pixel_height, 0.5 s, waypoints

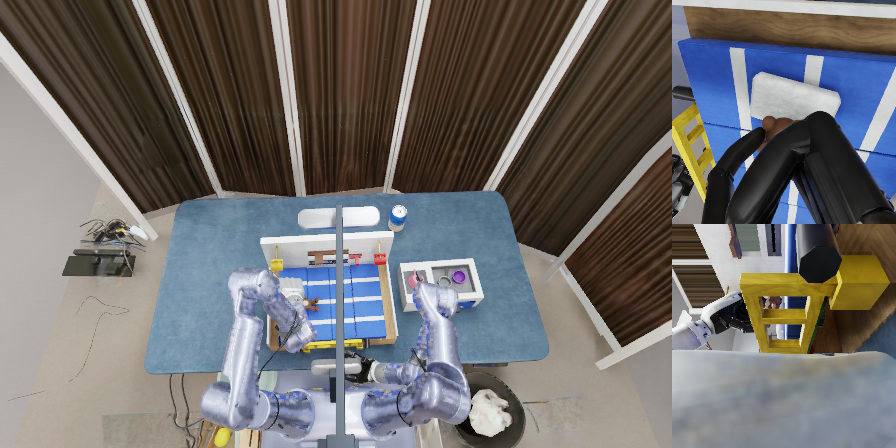R 18 1289 278, -71 0 70, 0 100 0, 60, tips -22 84 133, -33 133 147, -31 77 88, -46 80 76, -61 81 63. L -136 1252 429, 24 96 -18, -10 20 97, 30, tips 19 92 116, 42 119 139, 32 81 73, 48 82 65, 64 82 55. Camera 1389, 0 86 51, 100 0 0

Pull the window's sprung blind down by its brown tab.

R341353100500500500508t500501499i500500500m500500500l500500500 L295304135500500500516t500499501i500505501m500500500
